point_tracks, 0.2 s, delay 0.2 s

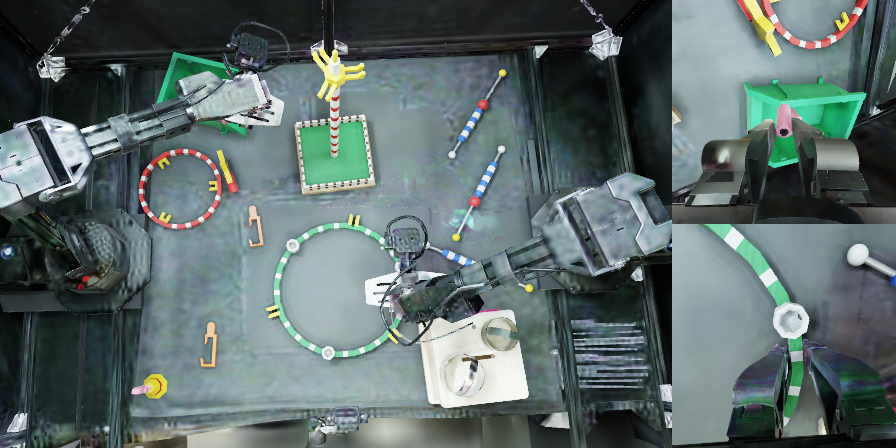R 133 118 1035, 5 -5 100, 100 -7 -6, 10. L -198 -200 975, -33 -8 94, -92 -19 -34, 13. Camera 1052, 0 -21 -98
0: (409.6, 295.7, 0.915)
1: (396.7, 284.9, 1.036)
2: (411.9, 283.9, 1.034)
10: (238.6, 106.8, 0.862)
11: (219.2, 112.7, 0.969)
12: (237.0, 117.4, 0.980)

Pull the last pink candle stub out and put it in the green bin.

0: (409.5, 295.8, 0.915)
1: (399.1, 284.7, 1.035)
2: (409.4, 284.1, 1.034)
10: (225.9, 75.9, 0.876)
11: (207.5, 86.7, 0.982)
12: (218.3, 88.8, 0.990)
